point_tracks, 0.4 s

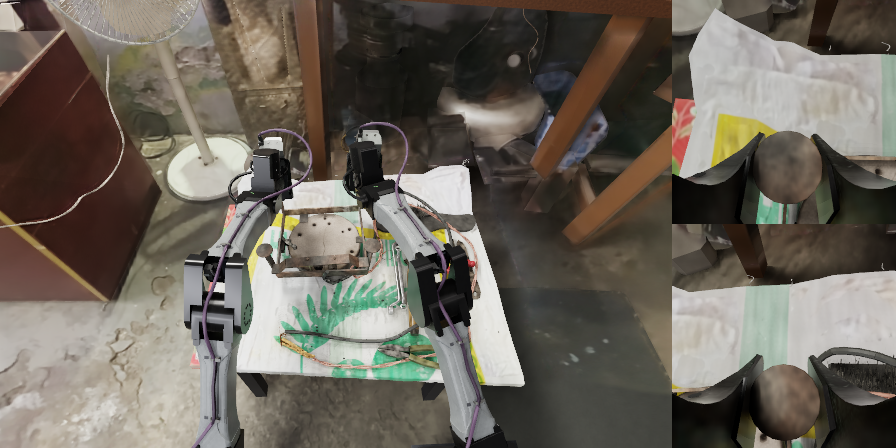R 70 -127 985, -1 -43 90, 100 1 2, 36. L -160 -106 984, -4 -40 91, 100 -6 2, 37. Camera 854, -2 -62 -78
0: (364.8, 193.4, 0.877)
1: (351.1, 178.1, 0.985)
2: (371.4, 178.4, 0.986)
10: (273.1, 200.7, 0.875)
11: (288.5, 185.2, 0.985)
12: (268.1, 186.4, 0.984)

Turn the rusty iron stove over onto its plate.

0: (362.0, 191.3, 0.897)
1: (354.1, 173.4, 1.000)
2: (361.2, 172.9, 1.000)
10: (272.6, 194.3, 0.887)
11: (280.9, 175.4, 0.991)
12: (273.7, 175.8, 0.990)
